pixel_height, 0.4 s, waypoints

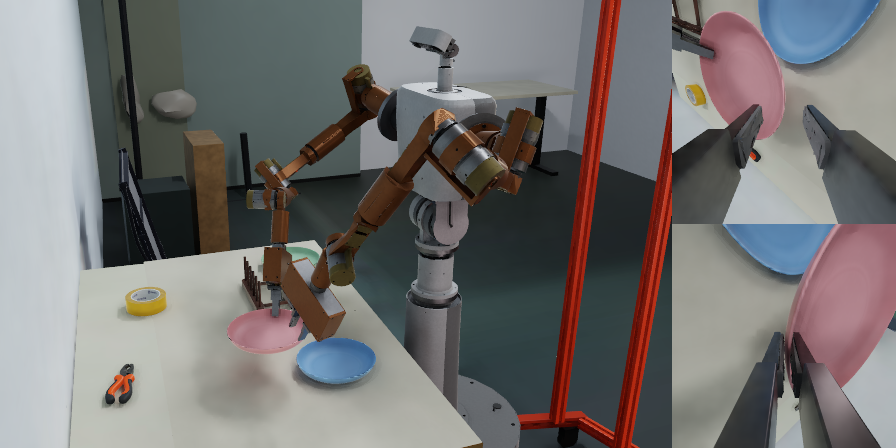R -149 788 1529, -4 87 -49, -10 -49 -86, 3. L -83 734 1339, -31 87 39, 53 50 -69, 29. Camera 906, 0 34 94, 100 0 0

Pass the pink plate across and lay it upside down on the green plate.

R275311120500499501497 L298329173500500500501
